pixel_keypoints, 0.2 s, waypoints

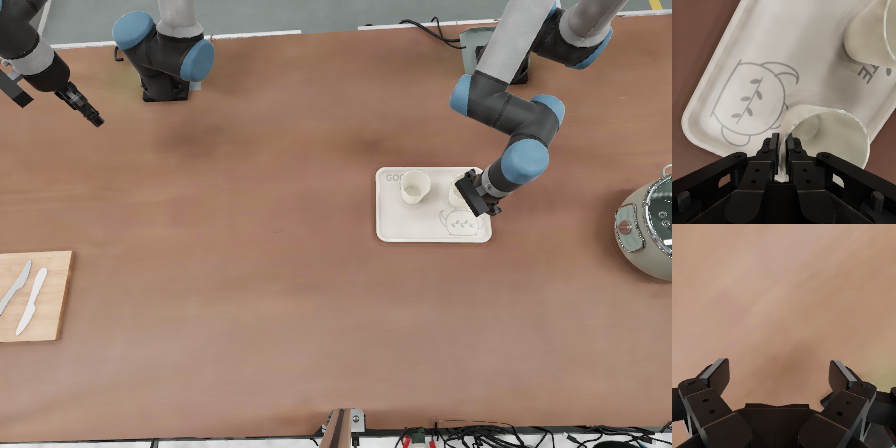R -548 -247 879, 2 34 94, -76 -60 24, 85. L 354 -63 1040, -3 21 98, -50 -85 17, 6. Camera 1053, -4 -33 -94

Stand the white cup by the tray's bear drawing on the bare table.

R214275500 L656440488635457489638466490
